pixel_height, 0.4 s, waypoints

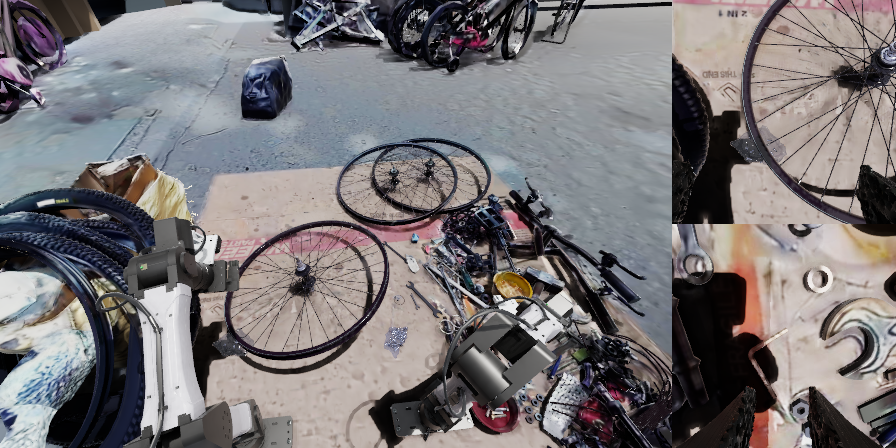R 467 818 317, 12 96 24, 99 -13 4, 33. L -302 569 366, -5 87 48, 99 -1 11, 94. Camera 894, -2 72 69, 100 2 0

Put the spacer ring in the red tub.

R502320045502474507499 L217280326
